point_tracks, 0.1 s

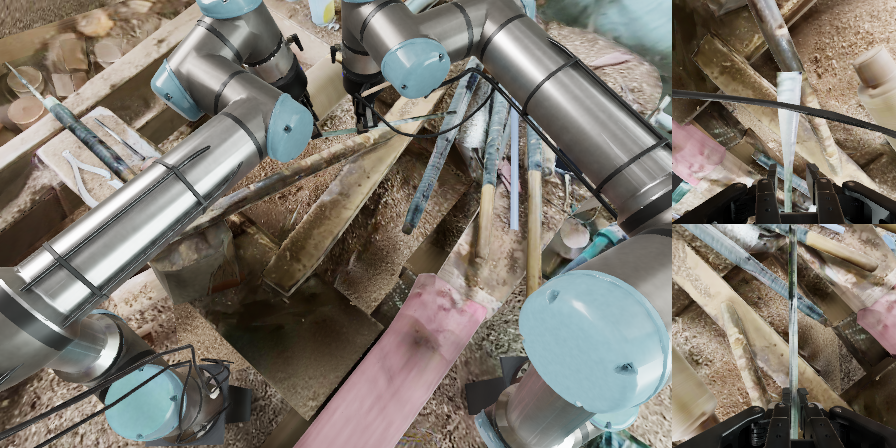R 52 -198 812, 2 41 91, 18 89 -41, 10. L -44 -192 791, 33 34 88, -18 -89 41, 33. Camera 968, -2 -42 -91
0: (364.0, 82.1, 0.702)
1: (360.2, 119.9, 0.818)
2: (363.2, 131.8, 0.806)
10: (287.3, 86.7, 0.685)
11: (311.6, 115.4, 0.802)
12: (316.0, 136.9, 0.780)

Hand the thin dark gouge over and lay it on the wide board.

0: (364.1, 82.1, 0.702)
1: (360.7, 121.9, 0.816)
2: (362.7, 129.8, 0.808)
10: (293.7, 96.5, 0.706)
11: (317.3, 123.1, 0.822)
12: (321.7, 144.0, 0.800)
